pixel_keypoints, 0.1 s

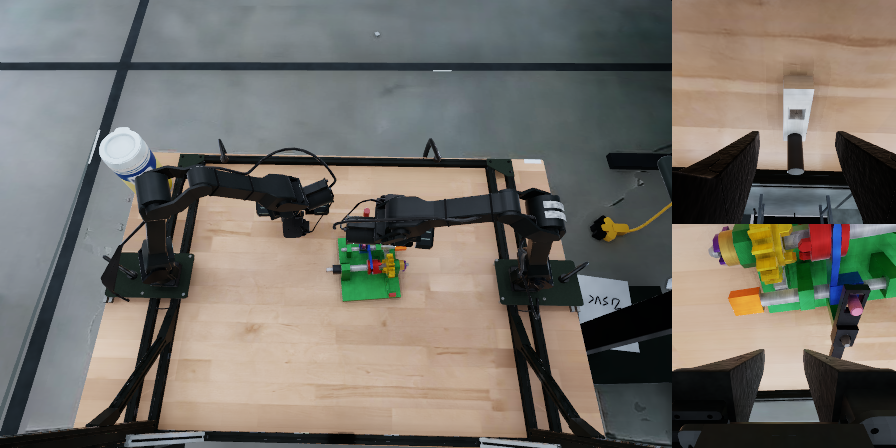R 131 23 974, 5 3 100, -99 -9 5, 31. L -112 -61 1088, -1 -10 100, -100 2 0, 46. Camera 1021, 0 -41 -91

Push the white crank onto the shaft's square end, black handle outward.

R557514500564515500541513500 L456472522450469519471468519
